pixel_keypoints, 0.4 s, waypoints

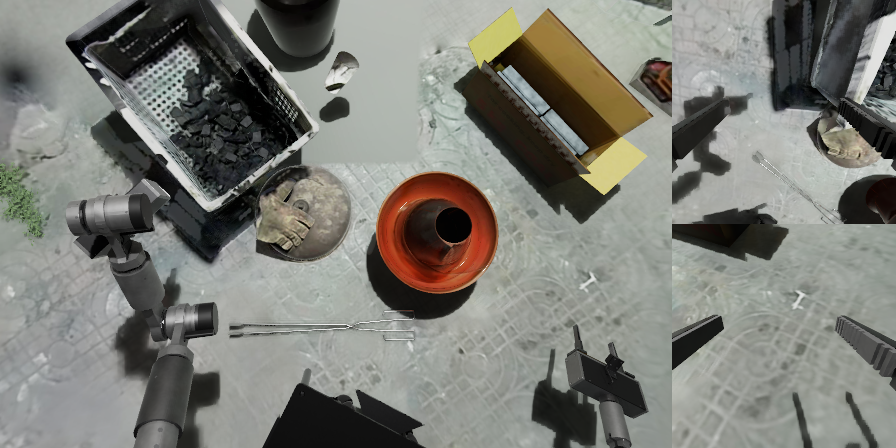R 665 295 1019, 31 -56 76, 89 45 -4, 92. L -411 -12 863, -16 -1 99, 70 -70 11, 92. Base. Camera 1238, 0 -12 -99

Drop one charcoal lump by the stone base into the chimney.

R765730500736656500776685500 L294492500332465500294519500 B516513479
